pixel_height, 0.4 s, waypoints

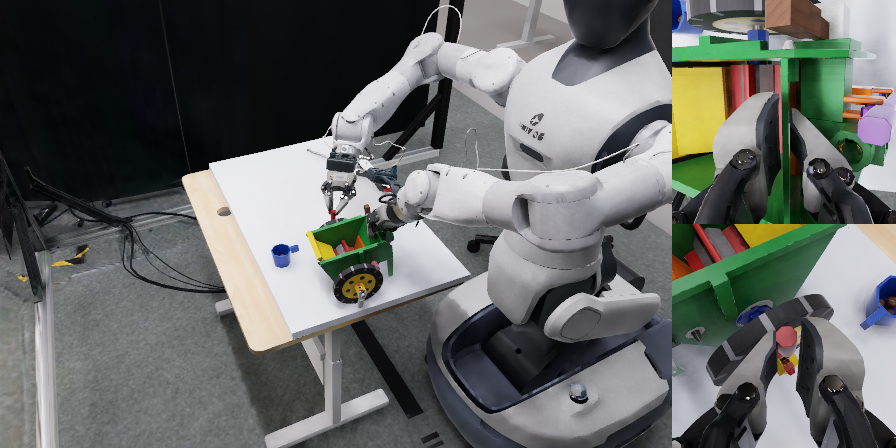R -6 831 1072, -21 54 -82, -97 0 25, 11. L 85 824 996, -47 77 43, 88 37 31, 4. Camera 971, 0 63 78, 100 0 0

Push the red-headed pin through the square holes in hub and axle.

R335214134500501500489 L371229147500500500496
